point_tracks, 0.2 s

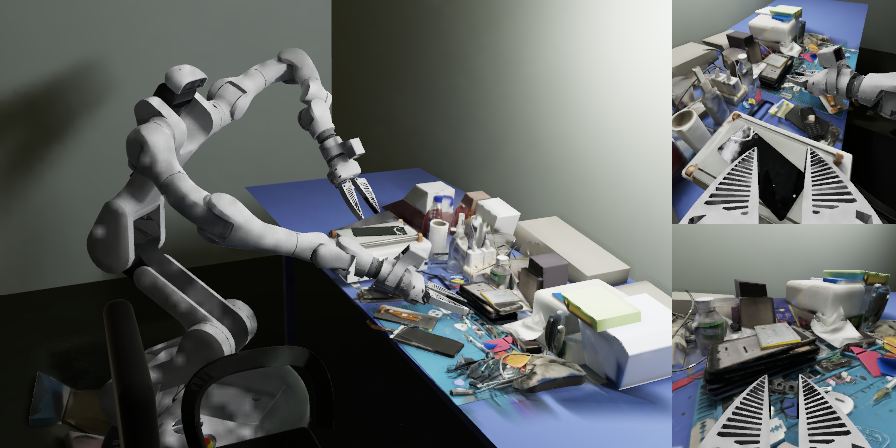R 326 214 1794, 91 40 8, -7 35 -94, 36. L 91 -35 2003, 47 87 -14, -69 26 -68, 61. Camera 841, 0 -94 -34
0: (419.9, 288.0, 1.784)
1: (460.4, 301.3, 1.820)
2: (462.6, 311.1, 1.767)
10: (347.9, 176.4, 2.020)
11: (358.1, 215.5, 1.975)
12: (376.3, 208.7, 2.031)

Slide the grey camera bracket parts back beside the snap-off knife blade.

0: (422.4, 288.2, 1.769)
1: (462.5, 300.9, 1.809)
2: (465.6, 310.2, 1.759)
10: (347.8, 176.5, 2.020)
11: (357.9, 215.6, 1.975)
12: (376.4, 208.7, 2.031)
